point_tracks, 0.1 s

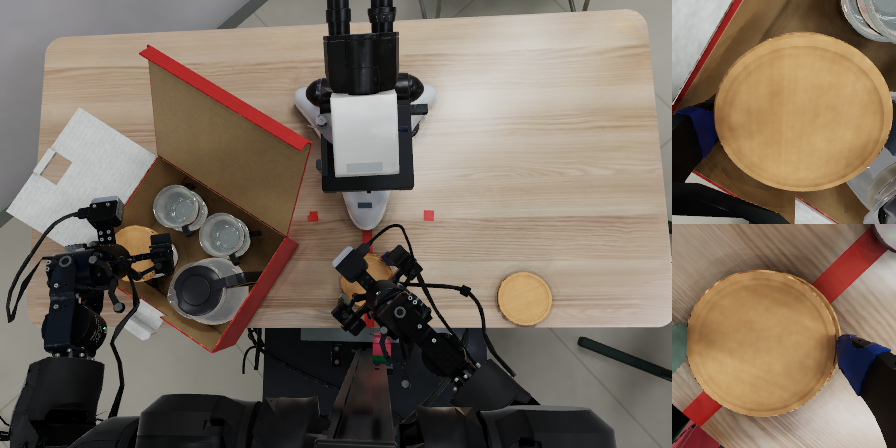R 52 100 899, -23 -17 96, 71 -71 5, 93. L -338 49 845, -1 -7 100, 99 -12 0, 94. Camera 926, -7 -14 -99
0: (386.3, 300.0, 0.784)
1: (342.7, 301.3, 0.896)
2: (386.4, 257.2, 0.902)
10: (106.2, 263.7, 0.725)
11: (171.3, 248.8, 0.844)
12: (105.2, 257.0, 0.845)

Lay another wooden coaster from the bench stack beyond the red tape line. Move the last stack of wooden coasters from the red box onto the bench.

0: (390.1, 300.3, 0.779)
1: (347.7, 299.5, 0.892)
2: (388.2, 259.2, 0.897)
10: (107.3, 264.0, 0.721)
11: (169.7, 249.2, 0.841)
12: (108.9, 256.2, 0.841)
